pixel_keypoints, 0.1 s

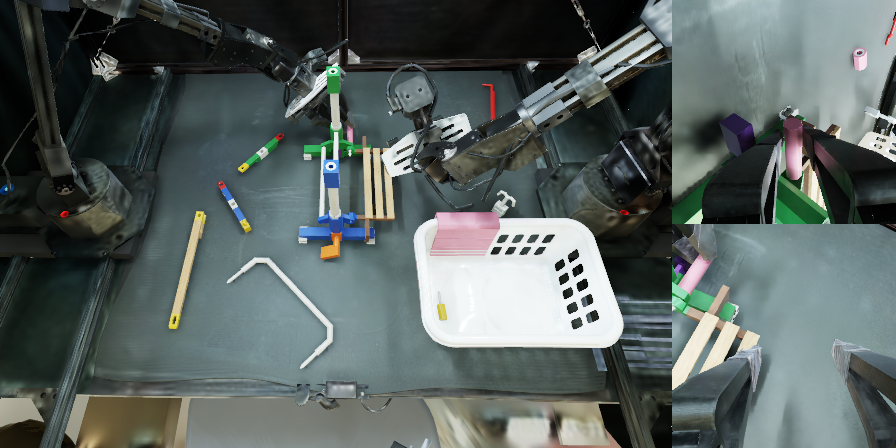R 136 -160 752, -15 -38 91, 90 -43 -3, 46. L 24 -203 838, 73 47 50, 68 -36 -64, 12. Camera 674, -2 -50 -87

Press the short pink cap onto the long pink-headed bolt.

R606369515573378524602357521 L467301500516350502507360498
